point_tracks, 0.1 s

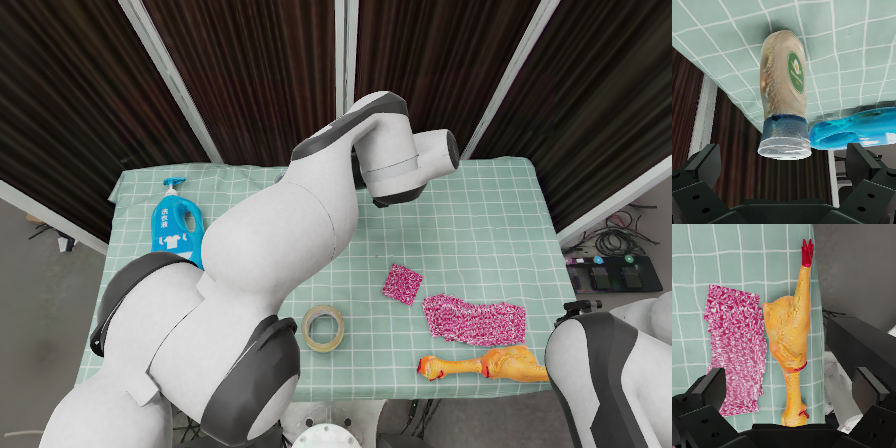R 392 218 608, 2 42 91, -3 91 -42, 85. L -40 -99 838, -74 9 67, -27 88 -40, 85. Camera 890, -2 -43 -90
0: (616.1, 344.4, 0.500)
1: (560.4, 321.3, 0.630)
2: (575.5, 386.9, 0.586)
10: (359.2, 172.1, 0.758)
11: (312.5, 200.6, 0.817)
12: (325.3, 163.5, 0.859)

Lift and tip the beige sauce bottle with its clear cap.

0: (616.2, 344.4, 0.500)
1: (560.4, 321.3, 0.631)
2: (575.6, 387.0, 0.586)
10: (352.1, 174.3, 0.767)
11: (306.5, 202.4, 0.826)
12: (319.4, 165.6, 0.869)
